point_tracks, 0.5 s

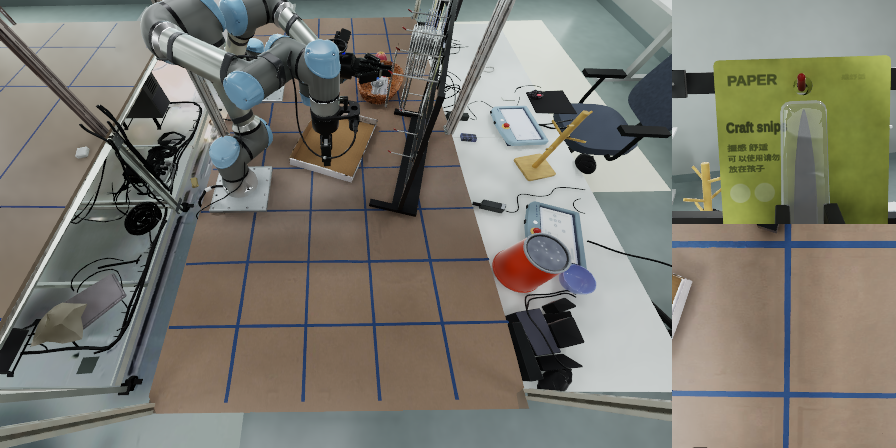R -27 -222 855, 1 48 88, 2 88 -48, 88. L 167 -490 855, 98 18 -10, -21 86 -47, 17. Camera 997, -1 -48 -87
0: (325.6, 124.5, 0.750)
1: (327.4, 142.5, 0.881)
2: (327.4, 167.8, 0.829)
10: (351.3, 66.5, 0.867)
11: (387.5, 74.5, 0.846)
12: (388.8, 67.7, 0.863)

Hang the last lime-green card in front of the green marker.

10: (357.1, 66.9, 0.871)
11: (393.1, 74.3, 0.851)
12: (394.1, 70.6, 0.860)
